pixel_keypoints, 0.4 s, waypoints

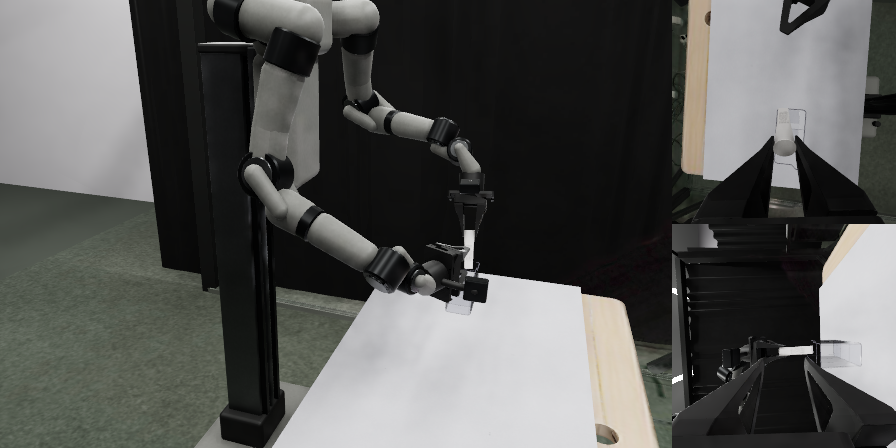R 258 76 1125, 72 -24 66, -1 94 35, 49. L 306 18 1268, -7 99 -10, -96 -4 27, 25. Base. Camera 644, 0 -94 -34

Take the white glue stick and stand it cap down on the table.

R590582500627530499624580501 L631444515624515489640515491 B500500500
